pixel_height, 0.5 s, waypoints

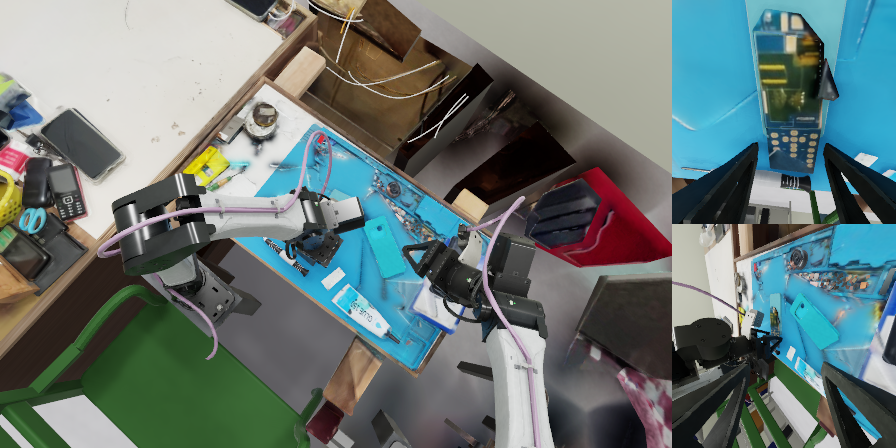R 155 810 131, -58 67 46, 59 74 -32, 72. L -51 942 187, -1 100 1, 85 2 -53, 66. Camera 963, 0 97 24, 100 0 0

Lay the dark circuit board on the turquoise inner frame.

R419260153500500500501 L312245019499499500492
